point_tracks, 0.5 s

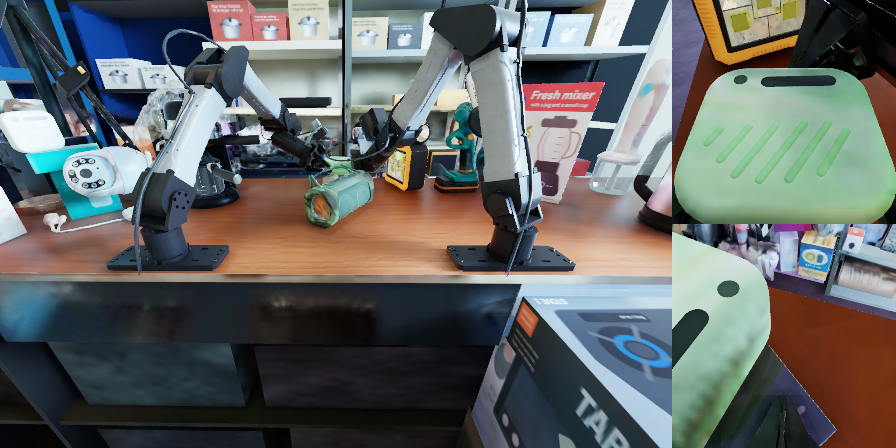R 76 -161 861, -26 20 95, 95 -15 29, 0. L -20 -192 865, 89 44 13, -9 44 -89, 90. Camera 279, -1 -90 -43
0: (374.3, 157.9, 0.748)
1: (356.8, 174.2, 0.858)
2: (362.5, 173.6, 0.864)
10: (296.3, 147.0, 0.849)
11: (327.9, 169.3, 0.815)
12: (331.6, 160.9, 0.914)

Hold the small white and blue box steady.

0: (374.9, 161.0, 0.752)
1: (357.9, 178.1, 0.862)
2: (363.6, 177.5, 0.868)
10: (296.5, 150.0, 0.853)
11: (328.5, 170.5, 0.833)
12: (331.2, 165.2, 0.900)
